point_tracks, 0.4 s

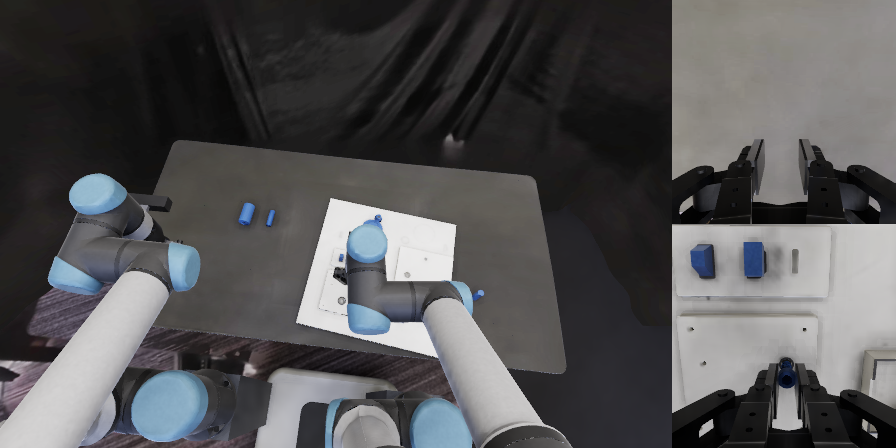R 55 161 921, -1 44 90, 97 21 -9, 12. L -410 76 859, -1 44 90, 100 9 -3, 25. Camera 951, 2 -44 -90
0: (360.9, 271.4, 0.813)
1: (351.5, 284.9, 0.922)
2: (363.4, 287.6, 0.919)
10: (142.9, 234.6, 0.751)
11: (175.6, 256.2, 0.858)
12: (157.3, 254.5, 0.859)

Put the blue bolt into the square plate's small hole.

0: (360.9, 272.1, 0.814)
1: (353.6, 285.6, 0.923)
2: (361.1, 287.4, 0.922)
10: (142.9, 234.7, 0.751)
11: (175.7, 256.2, 0.858)
12: (157.4, 254.5, 0.859)
